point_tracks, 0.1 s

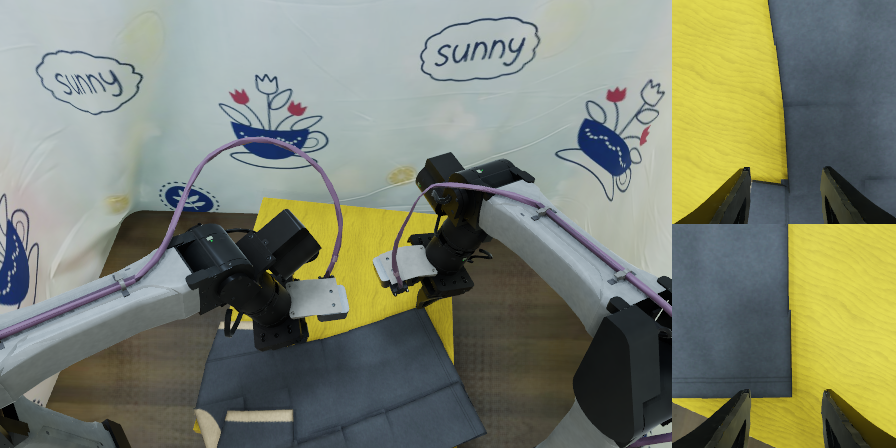R 131 110 713, -28 65 70, -31 -76 57, 36. L -58 155 671, 30 49 82, 18 81 -55, 36. Camera 807, 0 -60 -80
0: (452.1, 246.5, 0.629)
1: (424.7, 307.3, 0.697)
2: (410.1, 277.8, 0.730)
10: (262.9, 298.6, 0.573)
11: (300.2, 344.1, 0.656)
12: (295.2, 309.4, 0.687)

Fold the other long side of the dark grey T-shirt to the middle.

0: (451.1, 247.9, 0.628)
1: (424.1, 309.6, 0.695)
2: (408.6, 280.3, 0.727)
10: (262.6, 300.3, 0.579)
11: (297.9, 349.1, 0.658)
12: (293.0, 314.9, 0.691)
